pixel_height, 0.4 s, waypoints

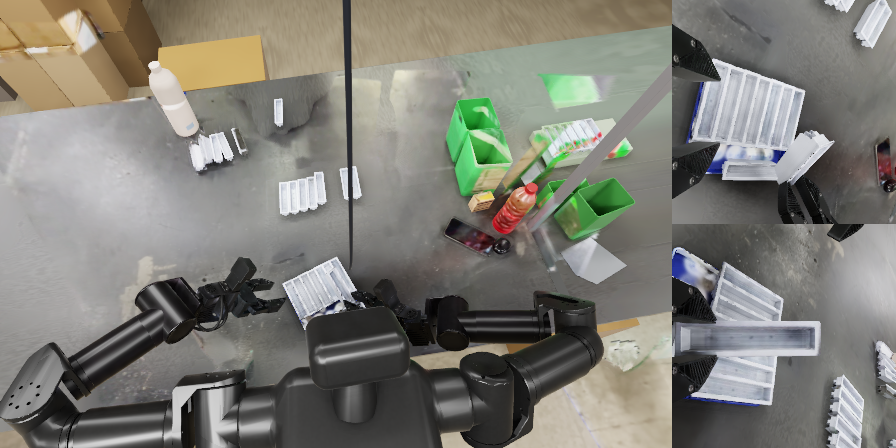R 21 1144 337, -65 60 46, 67 18 72, 28. L -193 1076 337, 55 76 33, 62 -12 -77, 57. Camera 1268, -2 89 46, 100 2 0

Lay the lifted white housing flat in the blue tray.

R352295141510453448472 L232301182501557539489
